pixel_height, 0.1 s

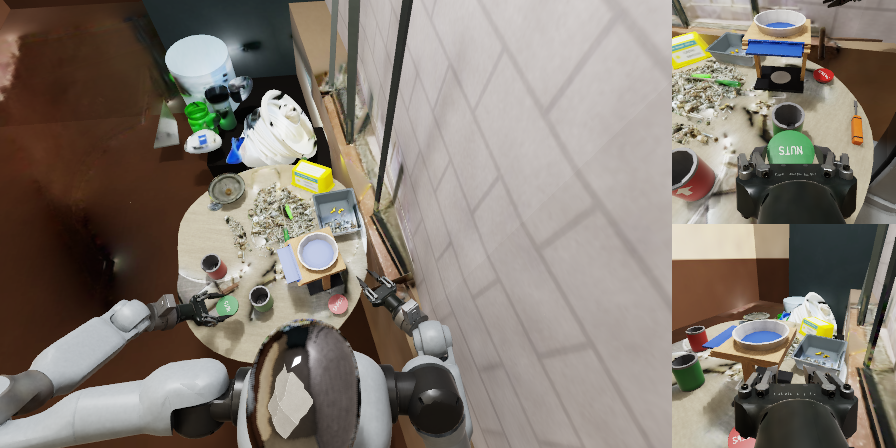R 91 1071 361, -56 37 74, 80 0 60, 37. L -346 1142 280, 64 70 31, 44 -1 -90, 70. Camera 1281, 0 89 45, 100 -1 0

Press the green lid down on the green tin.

R363275209500500500499 L231304139500500500459
